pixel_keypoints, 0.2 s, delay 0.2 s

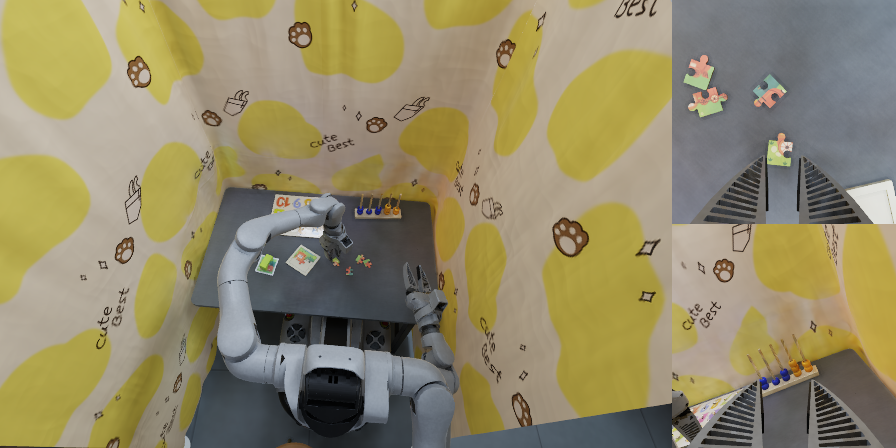R 283 163 1295, -8 -73 68, 90 23 37, 47. L -8 138 1496, 2 59 81, -74 55 -38, 31. Camera 1384, 2 -54 -84

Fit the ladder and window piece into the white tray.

R584608500568562498585568502 L499531510493558511505546512
